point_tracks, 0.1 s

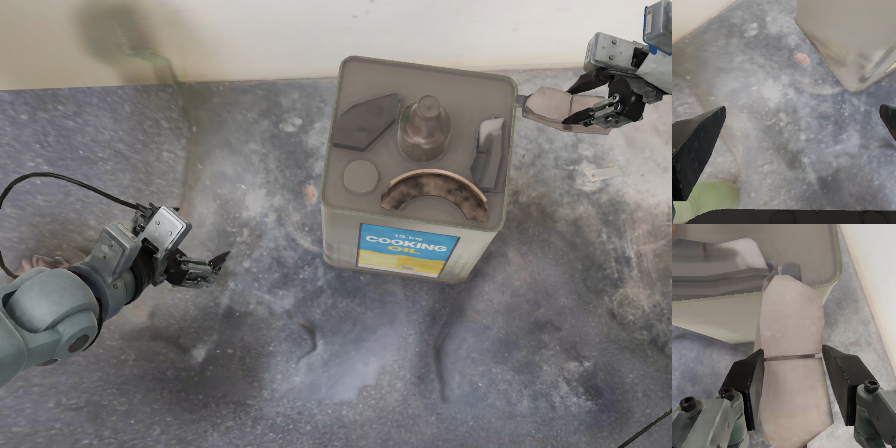R 298 -150 1132, -45 15 88, 20 -94 26, 40. L -183 10 1227, 43 -30 85, 77 62 -18, 94. Camera 1437, 0 -26 -96
0: (642.7, 78.1, 1.026)
1: (568.1, 127.6, 1.124)
2: (574.1, 84.8, 1.140)
10: (149.9, 260.3, 1.125)
11: (234.3, 257.2, 1.217)
12: (172.6, 205.9, 1.237)

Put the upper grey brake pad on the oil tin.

0: (622.6, 62.1, 1.022)
1: (551.0, 99.7, 1.123)
2: (552.7, 85.1, 1.129)
10: (122.7, 264.8, 1.148)
11: (208.9, 262.3, 1.238)
12: (150.1, 209.1, 1.259)
